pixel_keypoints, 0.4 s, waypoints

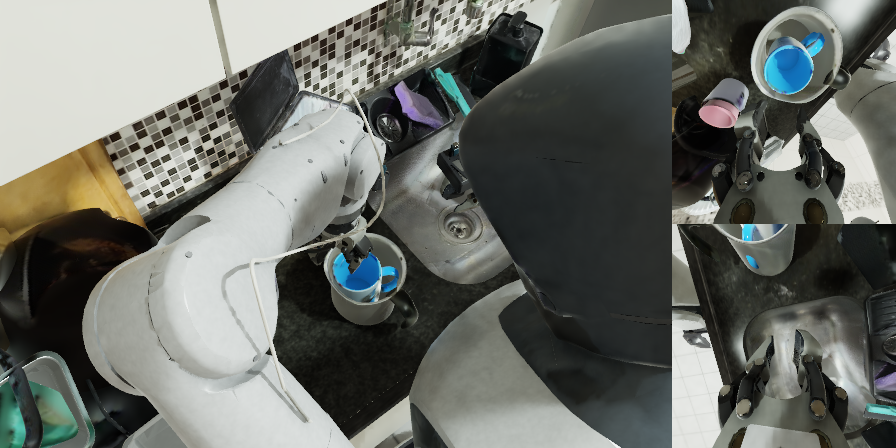R 208 -37 983, -52 63 58, -43 -77 46, 27. L 9 54 865, 4 55 84, 86 41 -30, 38. Camera 1107, 0 -51 -86

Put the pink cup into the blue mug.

R664397500625485499609451501 L420486513453551518415542509
